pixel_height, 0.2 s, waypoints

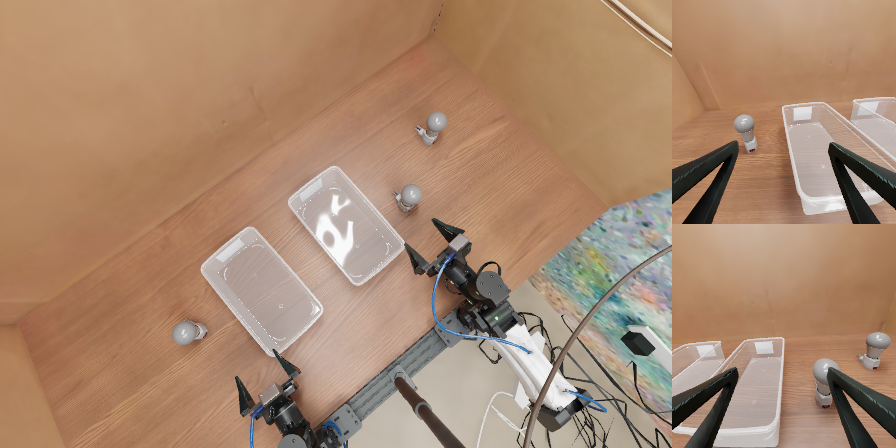R 201 826 178, -66 1 75, 75 9 65, 94. L -183 838 -124, -59 7 80, 81 8 58, 94. Camera 1026, -1 97 24, 100 1 0

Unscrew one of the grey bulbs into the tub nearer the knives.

R421235206 L255367188
